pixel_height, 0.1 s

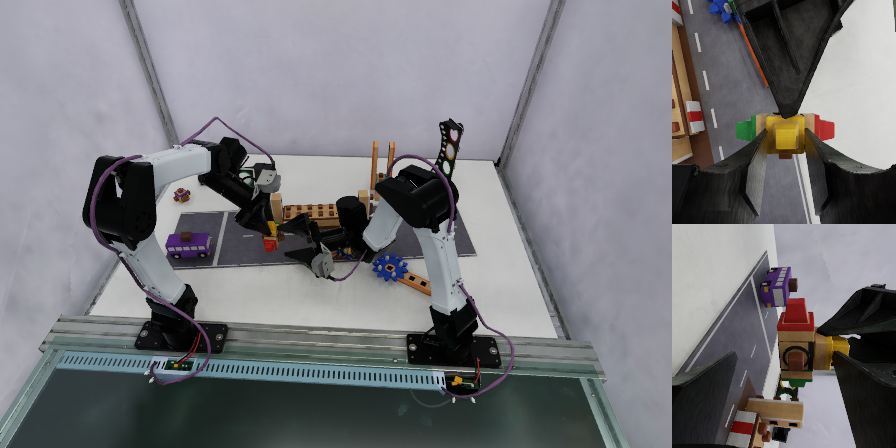R -135 727 698, -97 11 -21, -14 -99 10, 86. L -171 684 715, 76 63 -13, -14 -3 -99, 31. Camera 819, -1 69 73, 100 1 0

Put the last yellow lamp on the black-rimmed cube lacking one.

R286236106505501505501 L270226135500500500469
